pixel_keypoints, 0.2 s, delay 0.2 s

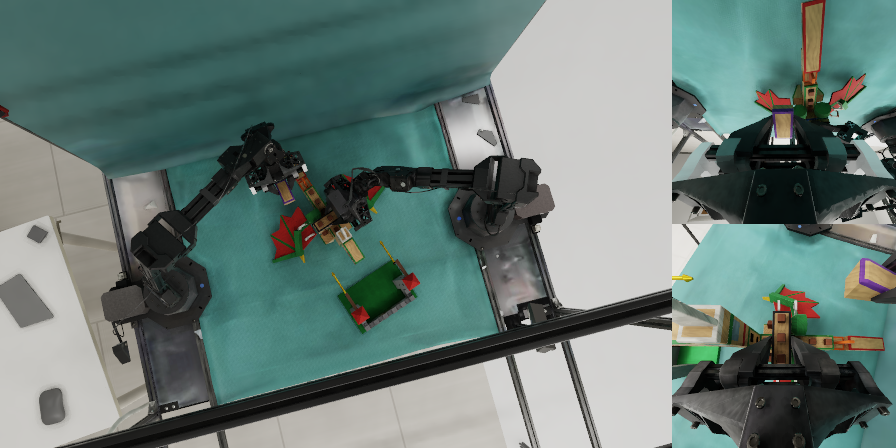R -12 -19 1364, -57 47 67, -57 -82 10, 31. L -140 -95 1322, 13 43 90, 91 -41 7, 31. Camera 1495, 1 -12 -99

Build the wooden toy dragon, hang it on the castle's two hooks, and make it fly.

R522456500498494501494485499 L462410535476441531471448532
